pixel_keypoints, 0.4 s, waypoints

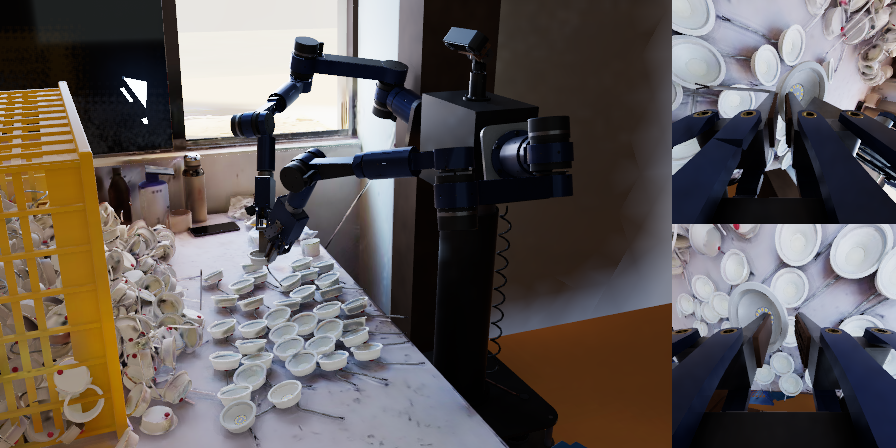R -187 61 1826, -1 100 -7, 8 7 99, 22. L -164 79 1769, -36 66 66, -57 -72 40, 6. Camera 845, 0 -94 -34

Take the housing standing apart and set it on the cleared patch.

R430467501427535503430536499 L450500500434543499437550501
